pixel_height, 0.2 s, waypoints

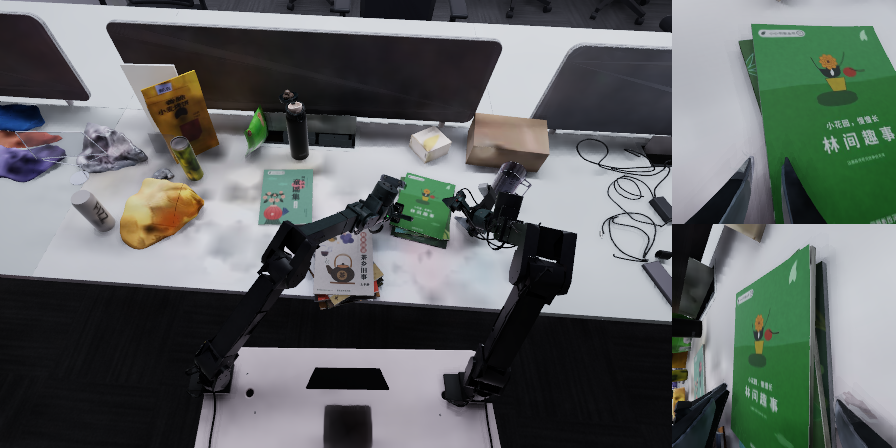R 357 925 646, -49 56 67, 61 77 -19, 85. L 187 945 671, 47 62 62, 86 -15 -49, 22. Camera 978, 1 84 54, 100 -1 0

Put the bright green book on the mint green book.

R451211048500500500501 L393208025500500500499
